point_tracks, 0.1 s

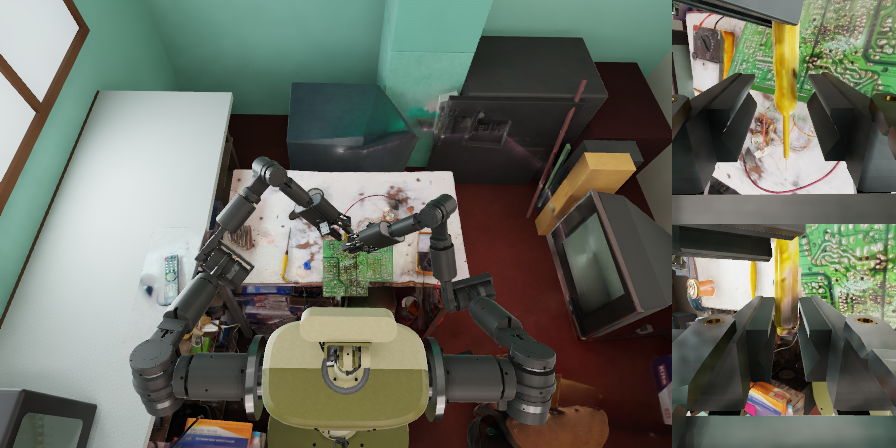R 43 77 1295, -58 28 77, 81 32 50, 14. L 26 33 1320, 54 47 69, -84 33 43, 32. Camera 1375, 1 -49 -87
0: (374.0, 238.7, 1.203)
1: (345.2, 246.6, 1.287)
2: (353.6, 249.7, 1.304)
10: (323.2, 216.2, 1.237)
11: (337.4, 236.8, 1.331)
12: (351.1, 231.6, 1.309)

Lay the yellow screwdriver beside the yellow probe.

0: (374.1, 238.7, 1.203)
1: (346.2, 247.0, 1.289)
2: (352.7, 249.4, 1.302)
10: (323.4, 216.6, 1.238)
11: (337.4, 237.2, 1.333)
12: (351.5, 231.8, 1.310)
